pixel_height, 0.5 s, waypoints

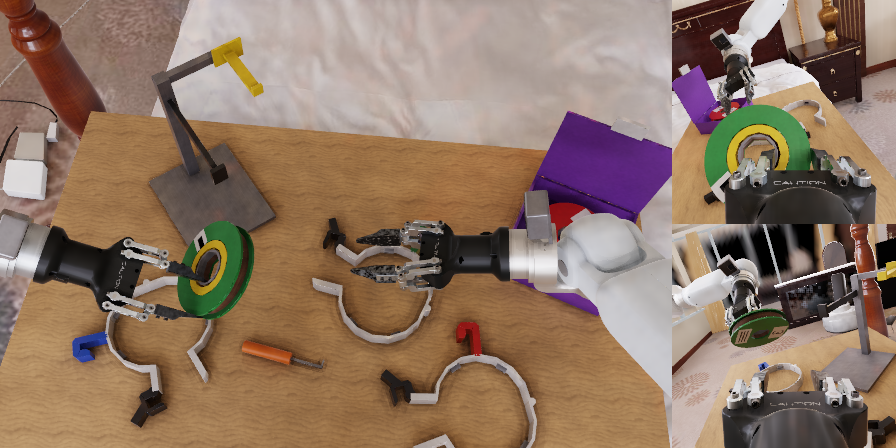R 34 782 375, -97 23 10, 16 26 95, 53. L -172 770 310, 89 44 -12, -24 23 -94, 43. Camera 1076, 0 88 48, 100 0 0

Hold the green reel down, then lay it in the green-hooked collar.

R364265367509490552505 L281318362511522469457
